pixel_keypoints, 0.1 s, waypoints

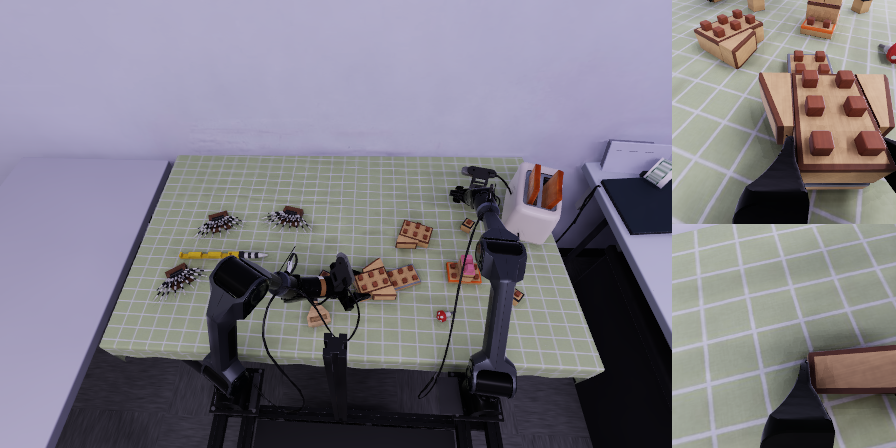R 457 -93 1267, 20 -7 98, 96 22 -18, 63. L 74 175 1062, 84 6 54, 30 78 -55, 63. Camera 1016, -2 -57 -82

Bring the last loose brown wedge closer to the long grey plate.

R638459500626458497639461503 L491591498528599509524581488
